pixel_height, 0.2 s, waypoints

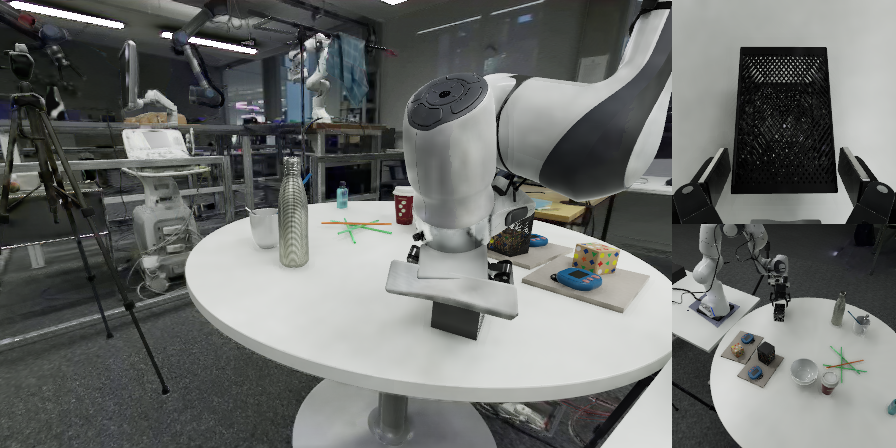R 197 249 468, 30 83 47, 85 -1 -53, 87. Camera 300, 0 26 97, 100 -1 0

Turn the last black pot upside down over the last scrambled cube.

R458304043498499502501
